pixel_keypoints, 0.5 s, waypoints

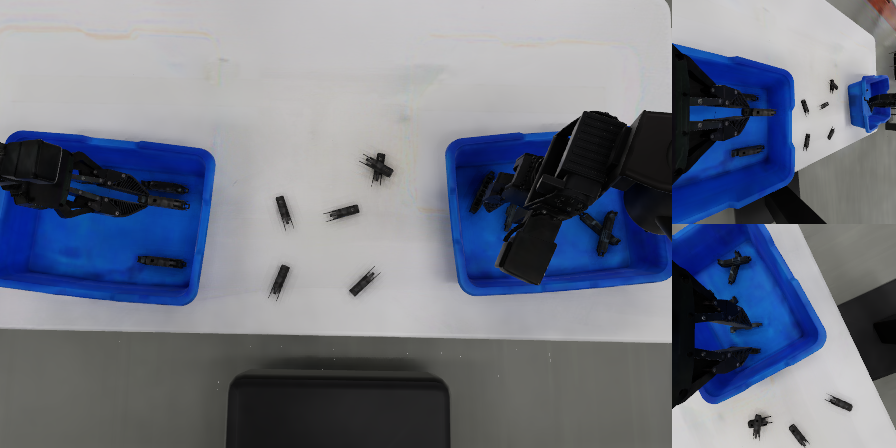R 251 -22 783, -2 17 99, -91 -42 5, 34. L -299 -38 794, 63 18 75, -12 98 -13, 13. Camera 851, 0 -14 -99

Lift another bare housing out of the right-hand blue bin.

R709455528696489524660469524 L224438518303476517306457515
